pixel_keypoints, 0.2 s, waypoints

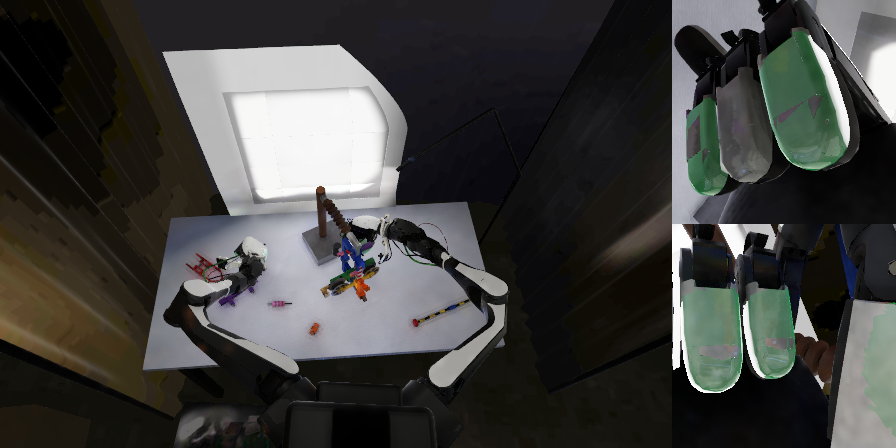R 39 88 1301, -85 51 -13, 49 68 -54, 12, tips 45 95 71, 49 57 76, 24 79 11, 36 79 -5, 51 78 -21. L -323 151 1394, -18 53 83, 10 -83 55, 36, tips 21 -107 68, 22 -43 71, 16 -78 7, 32 -76 -5, 50 -74 -17. Camera 1306, 0 -56 -83

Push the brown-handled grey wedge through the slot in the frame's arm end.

R541510499510534496513540501t500500500i500499501 L413539506417550507412575503t500500500i500499500
